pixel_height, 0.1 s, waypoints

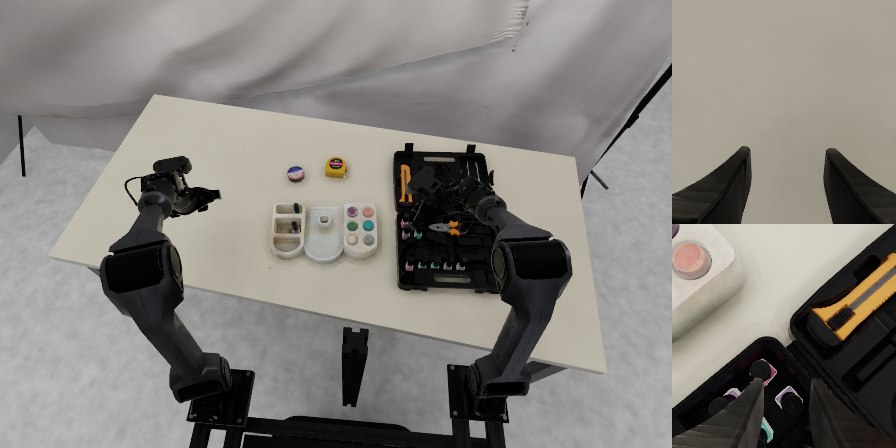R 201 873 564, -34 85 39, 71 -4 70, 25. L -372 826 546, -9 93 36, 97 0 25, 39. Camera 962, -1 86 51, 100 2 0

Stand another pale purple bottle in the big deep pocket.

R420212079498501501500 L193208136500500500501
